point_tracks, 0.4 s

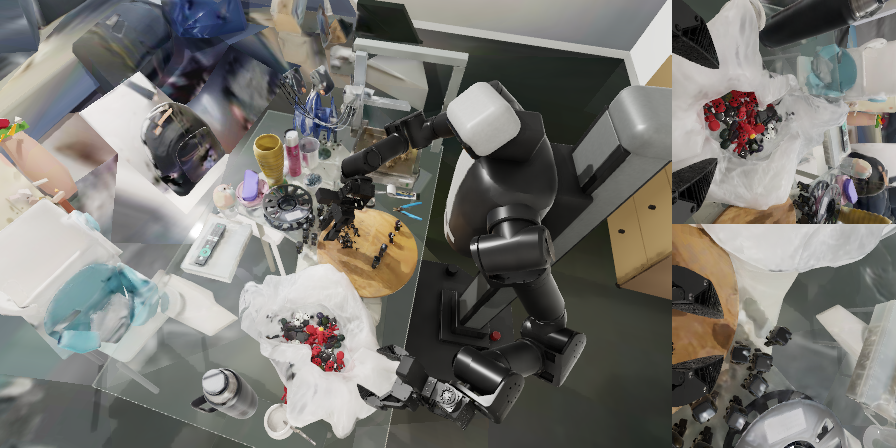R -44 37 1280, -49 58 66, -22 -81 55, 40. L 76 367 897, -68 -4 74, 55 -70 47, 92. Camera 1172, 0 -56 -83
0: (340.3, 214.8, 1.202)
1: (325.8, 240.9, 1.264)
2: (322.5, 227.6, 1.297)
10: (403.6, 384.1, 0.809)
11: (376.1, 347.7, 0.923)
12: (354.0, 386.5, 0.871)

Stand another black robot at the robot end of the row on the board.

0: (333.7, 213.6, 1.205)
1: (318.8, 238.8, 1.270)
2: (317.0, 225.3, 1.303)
